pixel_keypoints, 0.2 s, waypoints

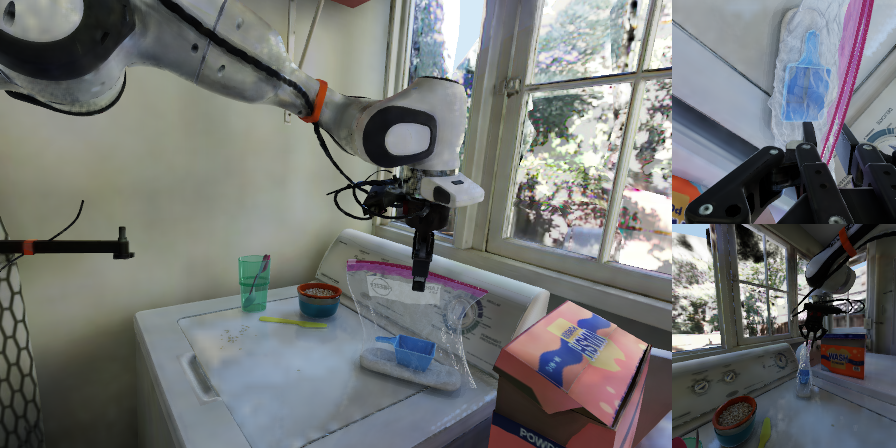R 153 106 665, -1 93 37, 26 -35 90, 17. Camera 414, 8 -98 -17

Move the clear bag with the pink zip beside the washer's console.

R589495500582589512583581489
